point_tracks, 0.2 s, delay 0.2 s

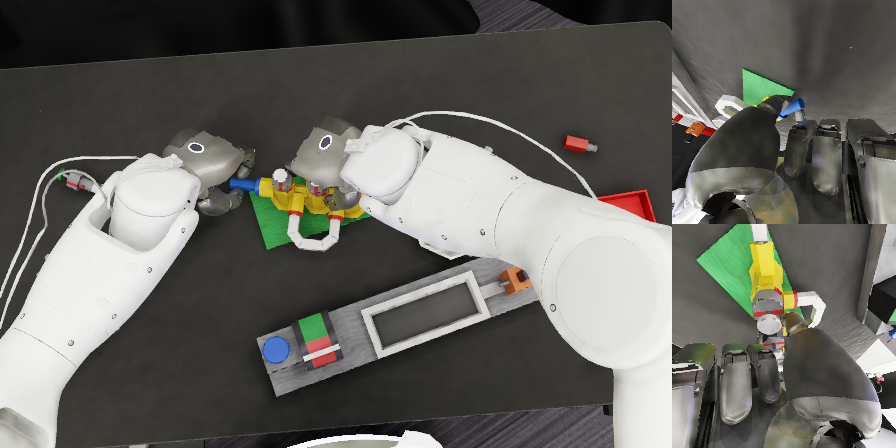R -22 -53 929, -1 25 97, 61 77 -19, 30, tips -49 -79 199, -47 -118 198, -28 -76 99, -8 -78 92, 10 -84 81. L -141 -58 956, 13 25 96, 12 -96 24, 13, tips -40 89 195, -39 110 196, -19 77 101, 2 79 94, 19 86 84. Camera 956, 0 -25 -97
0: (319.4, 158.3, 0.813)
1: (310.5, 174.4, 0.934)
2: (331.3, 200.5, 0.925)
3: (-0.049, -0.079, 0.199)
4: (-0.047, -0.118, 0.198)
5: (-0.028, -0.076, 0.099)
6: (-0.008, -0.078, 0.092)
7: (0.010, -0.084, 0.081)
10: (215.8, 156.0, 0.841)
11: (242.8, 174.3, 0.960)
12: (239.3, 195.1, 0.952)
13: (-0.040, 0.089, 0.195)
14: (-0.039, 0.110, 0.196)
15: (-0.019, 0.077, 0.101)
16: (0.002, 0.079, 0.094)
17: (0.019, 0.086, 0.084)

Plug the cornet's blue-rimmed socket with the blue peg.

0: (319.6, 158.3, 0.813)
1: (316.8, 182.2, 0.931)
2: (325.2, 192.7, 0.928)
4: (-0.047, -0.117, 0.198)
10: (220.3, 156.5, 0.841)
11: (246.4, 178.9, 0.958)
12: (244.3, 191.7, 0.953)
